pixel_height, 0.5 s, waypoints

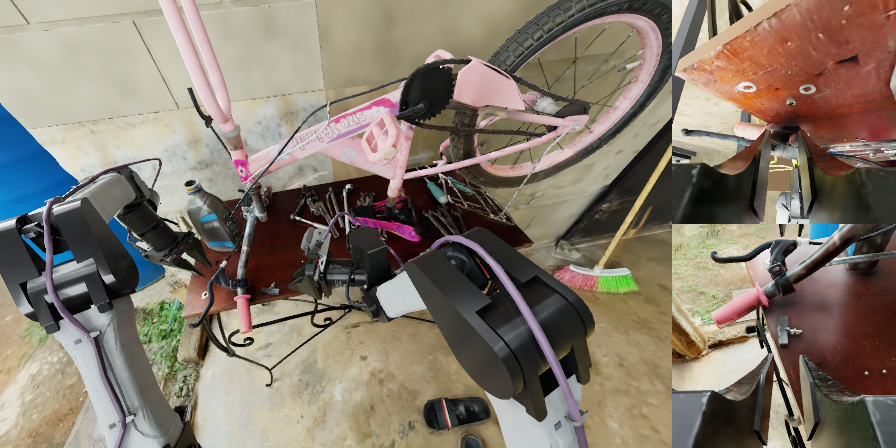R -128 495 310, -98 11 14, 14 0 99, 23. L -365 497 355, 24 97 -9, 35 0 94, 24. Camera 558, -5 72 70, 100 7 0

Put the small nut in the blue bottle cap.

R361287094488521482501 L216275030498488492501
